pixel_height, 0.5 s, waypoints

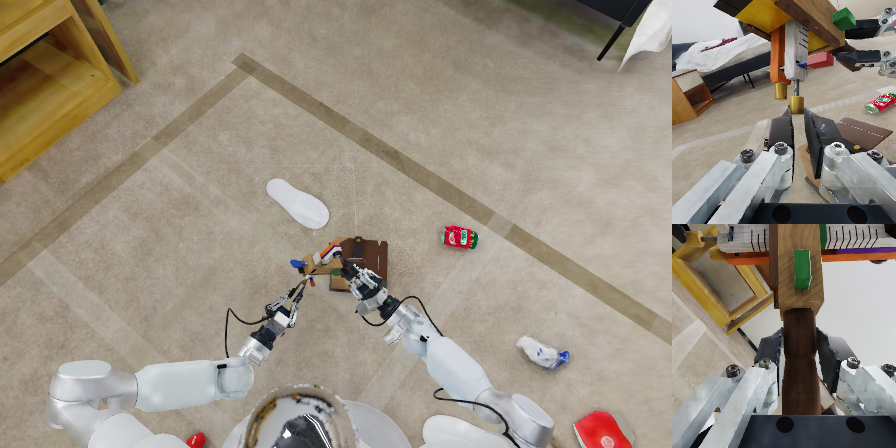R 38 1171 431, -73 -29 62, 53 -81 25, 24. L -71 1197 378, 55 -2 83, 79 35 -51, 10. Camera 1531, 2 90 43, 100 -2 0

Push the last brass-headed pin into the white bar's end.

R342264360500500500476 L303284338500500500490
